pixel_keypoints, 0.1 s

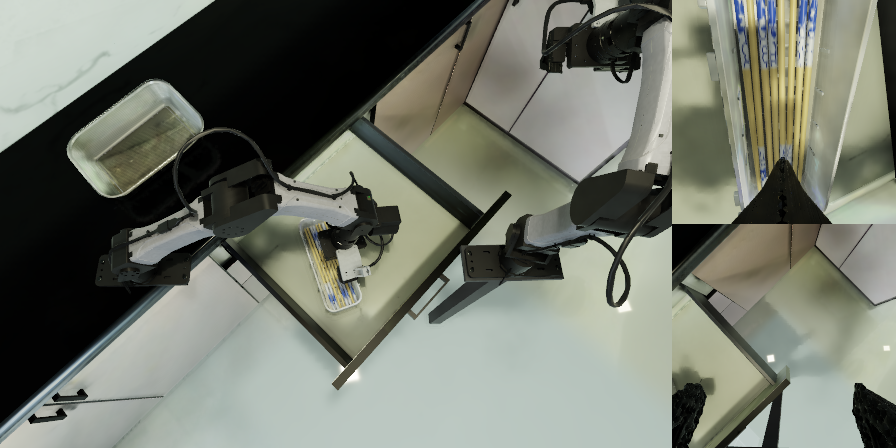R 412 -284 727, -2 -9 100, 100 -2 2, 94. L -3 71 1028, -20 41 89, -92 23 -32, 0. Camera 894, -1 -36 -93

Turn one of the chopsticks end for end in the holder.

L510516510489548501496546504
